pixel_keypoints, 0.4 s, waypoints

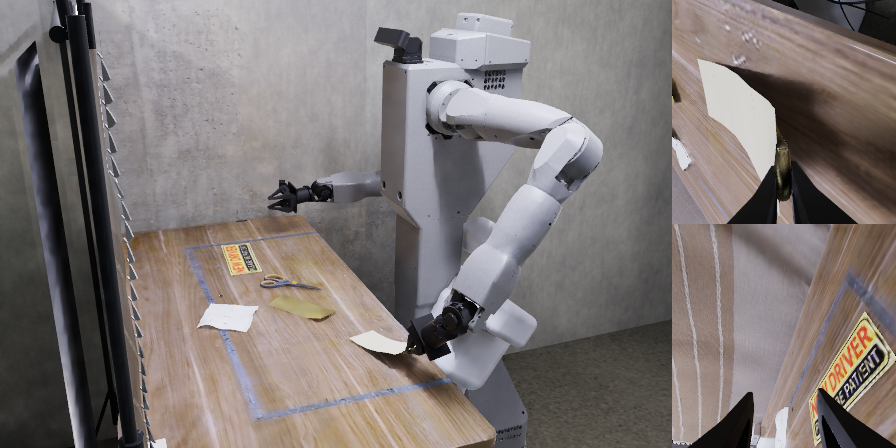R -235 -78 2352, -86 23 -45, -7 83 56, 39. L 182 304 1568, -43 49 76, 41 86 -32, 9. Camera 874, 0 -94 -34

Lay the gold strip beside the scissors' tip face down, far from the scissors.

R465458500436456499436480501 L601670502575701503572689501
